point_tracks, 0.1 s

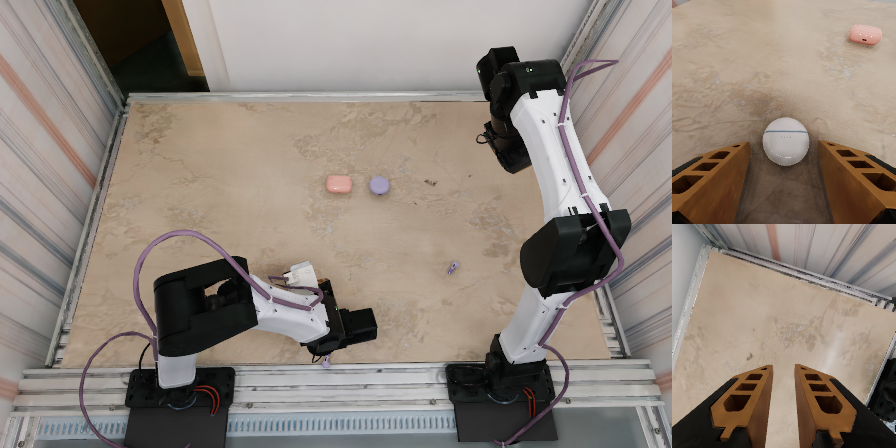R 330 -123 879, 36 29 89, 35 84 -42, 19. L -75 142 984, -28 -34 90, 93 -31 17, 62. Camera 950, 1 -50 -87
0: (510.1, 127.6, 0.773)
1: (506.9, 150.1, 0.887)
2: (517.4, 166.3, 0.871)
10: (313.7, 321.5, 0.877)
11: (318.9, 284.9, 0.991)
12: (281.7, 298.2, 0.978)

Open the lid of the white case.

0: (509.9, 127.6, 0.773)
1: (506.7, 150.1, 0.887)
2: (517.3, 166.3, 0.871)
10: (313.4, 320.1, 0.883)
11: (319.1, 284.1, 0.999)
12: (281.8, 296.4, 0.984)
